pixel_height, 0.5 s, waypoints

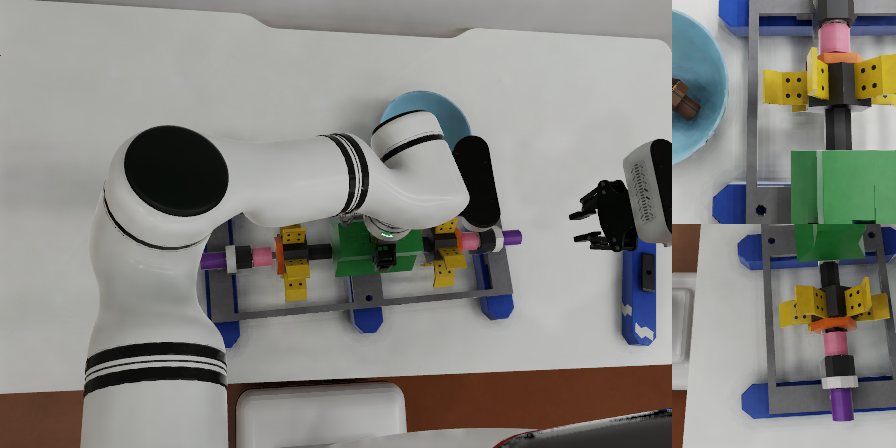R 446 684 177, -17 98 -2, -12 0 99, 24. L 184 752 164, 13 99 2, 11 0 -99, 46. Camera 892, 16 96 23, 99 -17 0

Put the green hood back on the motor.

R585226208500500500501 L377239140500500500511
